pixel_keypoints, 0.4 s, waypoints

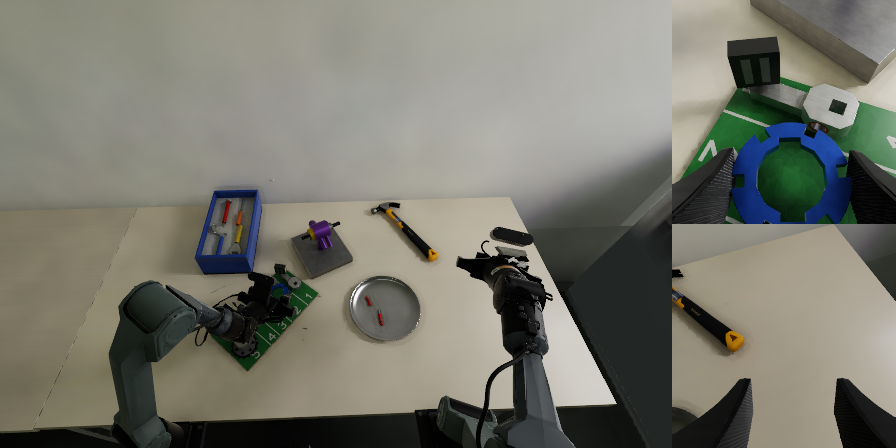R 351 87 747, 25 -13 96, 94 25 -21, 47. L -167 198 955, 24 -16 96, 95 23 -20, 62. Camera 895, 0 -64 -77

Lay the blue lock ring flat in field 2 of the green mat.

R668581500642552499669563501 L423628507448607511435601502
